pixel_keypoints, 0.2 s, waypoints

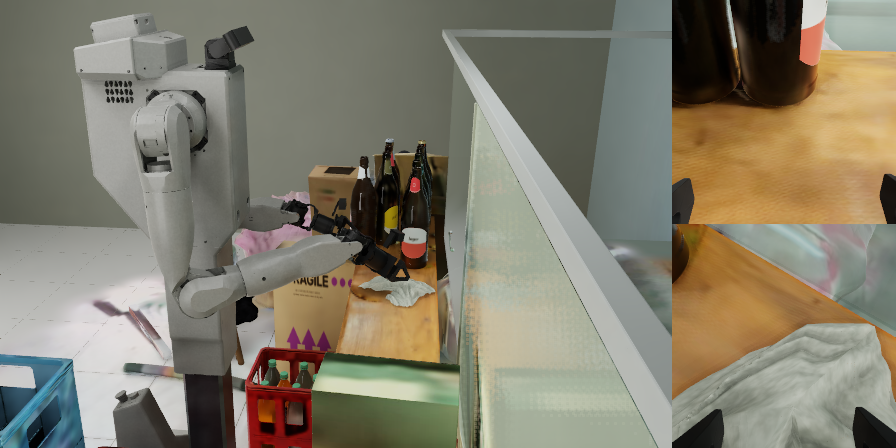R 187 146 1968, 68 43 59, 51 30 -81, 61. L 67 47 2150, 92 39 6, -8 34 -94, 89. Camera 867, 0 -94 -34

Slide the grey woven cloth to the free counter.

R538556502554573504572590501
